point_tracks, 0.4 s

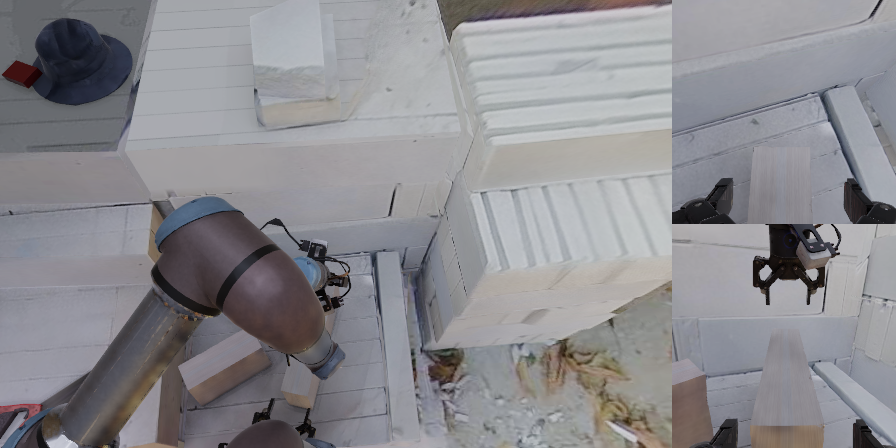R -111 450 1176, 24 -62 75, 97 20 -14, 88. L -37 146 1288, 12 13 98, 97 19 -15, 87. Camera 1480, 2 -48 -88
0: (275.5, 452.2, 1.086)
1: (271.0, 399.4, 1.184)
2: (312.4, 410.4, 1.168)
10: (315.3, 276.3, 1.170)
11: (341.7, 281.5, 1.280)
12: (303.7, 273.5, 1.296)

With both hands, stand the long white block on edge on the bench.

0: (274.6, 452.2, 1.084)
1: (270.0, 399.2, 1.181)
2: (311.5, 410.2, 1.166)
10: (315.1, 276.0, 1.168)
11: (341.7, 281.1, 1.278)
12: (303.4, 273.1, 1.294)
